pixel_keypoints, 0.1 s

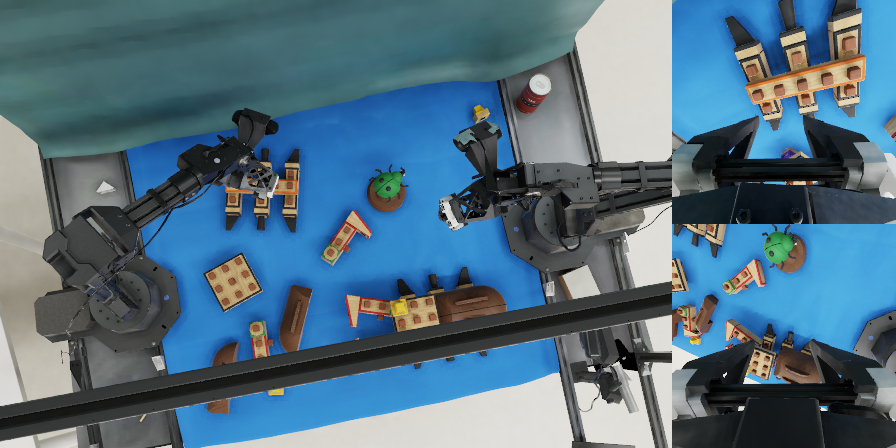R 230 -24 1160, -31 20 93, 87 -34 36, 66. L -199 -80 1340, -8 23 97, 95 30 0, 51. Camera 1399, 0 -21 -98

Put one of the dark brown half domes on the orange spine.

R658458502604494502643469503 L415435480429467481414448484
